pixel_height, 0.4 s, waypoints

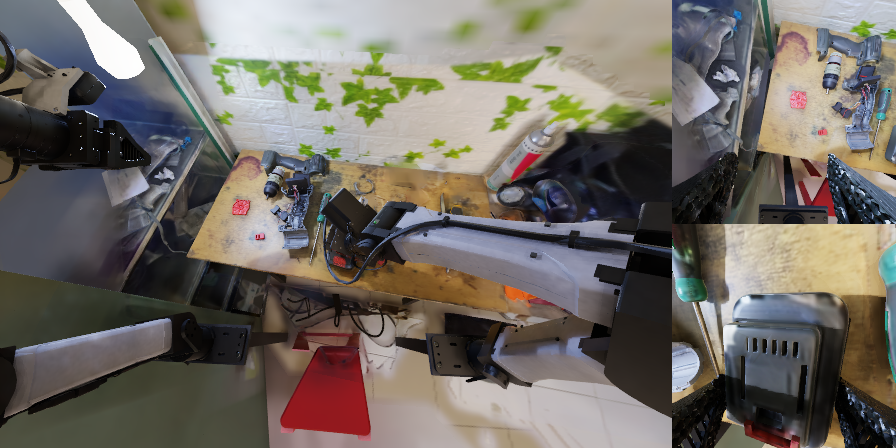R 10 524 197, -24 94 26, 91 31 -29, 80. L -363 257 258, 3 89 45, 100 -2 -3, 70. Camera 561, -3 89 45, 100 3 0

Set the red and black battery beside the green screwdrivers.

R342244033504501503514 L123159303500500500499
